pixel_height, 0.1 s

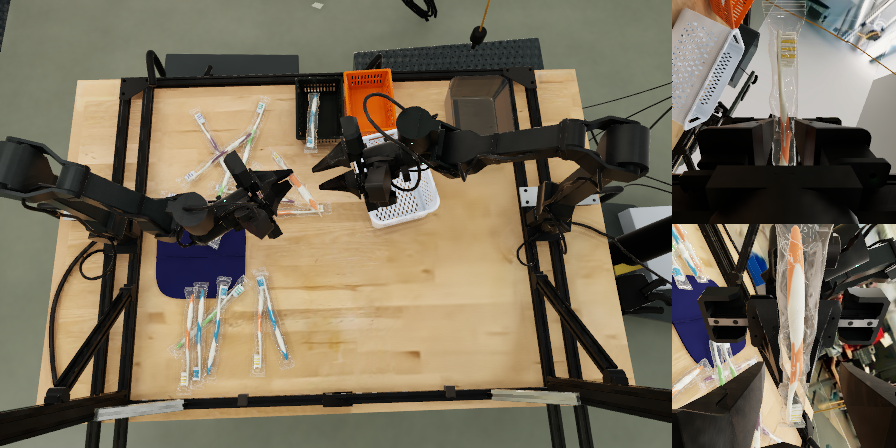R -26 798 305, -96 17 -23, -26 -87 42, 39. L -88 822 314, 85 0 53, -26 -87 42, 17. Camera 1027, 0 96 26, 100 0 0

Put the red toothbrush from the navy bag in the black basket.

R315179225500499501499 L289177205500500500483
